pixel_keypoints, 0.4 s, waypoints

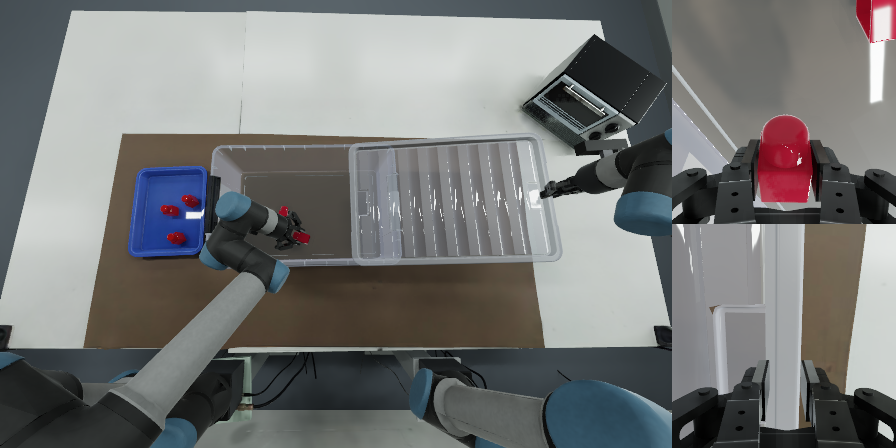R 616 -87 660, 5 17 98, 100 -4 -4, 20. L -128 43 806, 45 31 84, 31 -93 18, 30. Camera 863, 2 -17 -99

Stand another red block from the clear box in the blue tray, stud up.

R758432500710455500717454501 L408459386432470415432479422
